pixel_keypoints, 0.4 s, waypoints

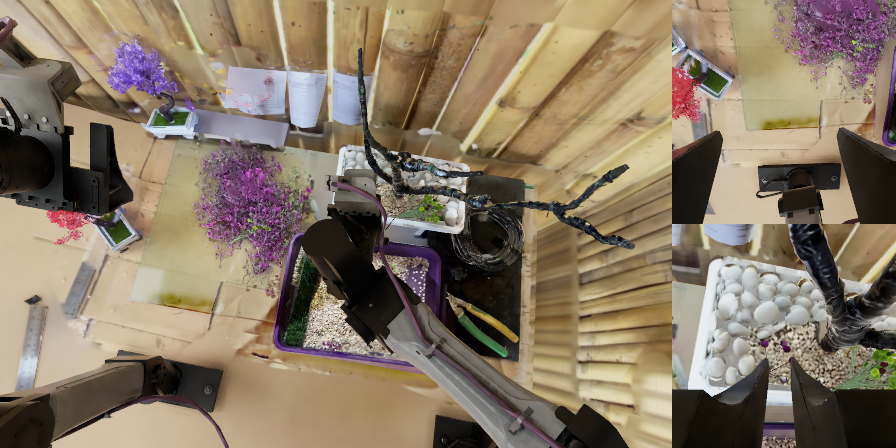R 57 -39 638, 19 -80 57, 97 5 -25, 16. L -319 -50 479, 11 -22 97, 98 17 -7, 87. Camera 763, -1 -28 -96

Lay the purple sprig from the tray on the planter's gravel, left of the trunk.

R520543531523459526540460528 L170465500
